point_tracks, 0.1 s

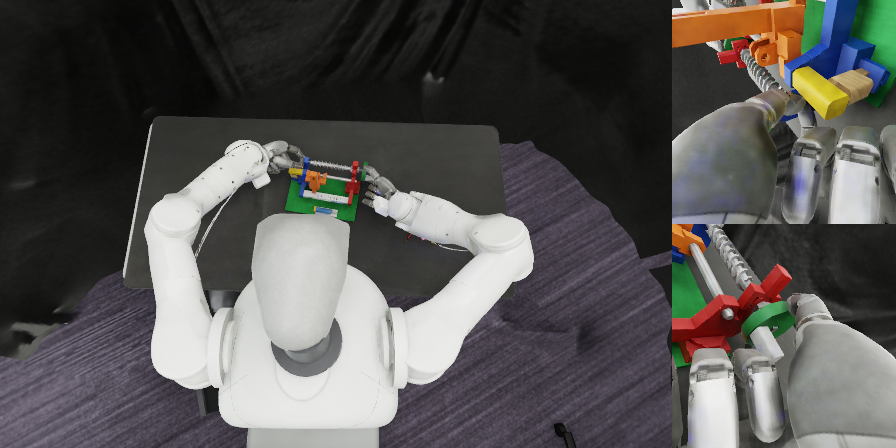R 89 -156 1267, -76 -63 16, 1 -25 -97, 55, tips -45 -68 200, -43 -134 199, -17 -77 100, 3 -78 93, 23 -84 83. L -100 -192 1290, 79 39 49, -19 -60 78, 0, tips -37 91 189, -37 96 189, -20 75 101, 1 77 96, 18 80 85. Camera 1240, 1 -30 -95
0: (394.6, 197.9, 1.248)
1: (363.6, 178.3, 1.303)
2: (365.5, 169.4, 1.231)
3: (-0.045, -0.068, 0.200)
4: (-0.043, -0.134, 0.199)
5: (-0.017, -0.077, 0.100)
6: (0.003, -0.078, 0.093)
7: (0.023, -0.084, 0.083)
10: (271.9, 145.6, 1.231)
11: (304.0, 162.2, 1.297)
12: (304.9, 165.2, 1.282)
13: (-0.037, 0.091, 0.189)
14: (-0.037, 0.096, 0.189)
15: (-0.020, 0.075, 0.101)
16: (0.001, 0.077, 0.096)
17: (0.018, 0.080, 0.085)

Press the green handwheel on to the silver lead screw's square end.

0: (393.7, 197.8, 1.248)
1: (363.3, 175.8, 1.282)
2: (364.0, 172.1, 1.252)
4: (-0.042, -0.134, 0.199)
14: (-0.037, 0.095, 0.188)
